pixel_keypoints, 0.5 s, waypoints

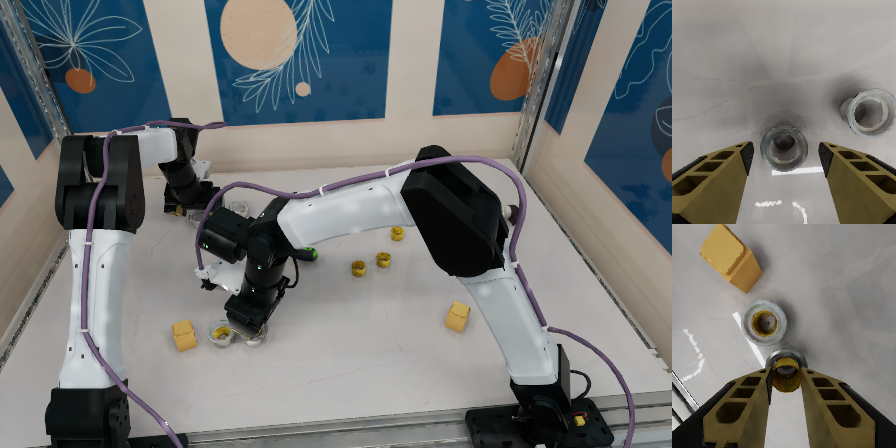R -145 167 781, -27 67 69, 37 -59 72, 26. L -311 -24 1034, 0 50 86, 100 0 0, 67. Camera 676, 0 -77 -64

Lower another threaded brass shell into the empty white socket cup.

R427590508411665509423638504 L350446508385492506344491506
